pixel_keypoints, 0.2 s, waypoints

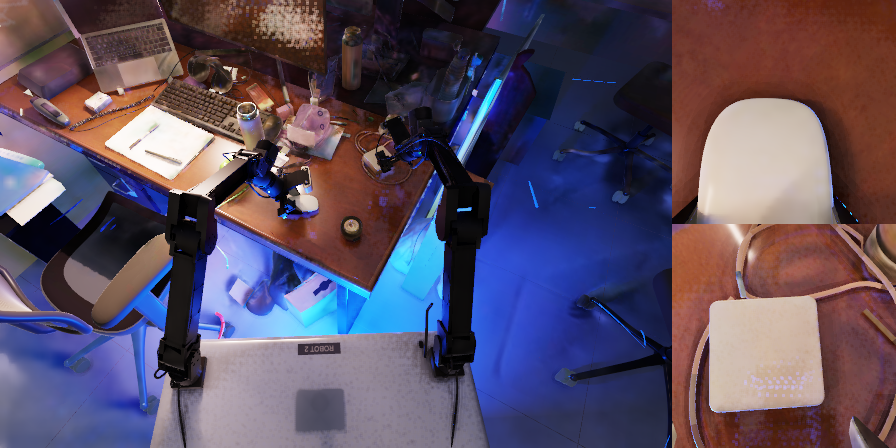R 167 -201 1091, -32 0 95, 86 -43 28, 84. L -111 -60 1071, 55 40 73, 13 83 -55, 59. Camera 886, 0 -54 -84

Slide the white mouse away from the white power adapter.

R575389500542410501568392499 L435440497464482502462457494
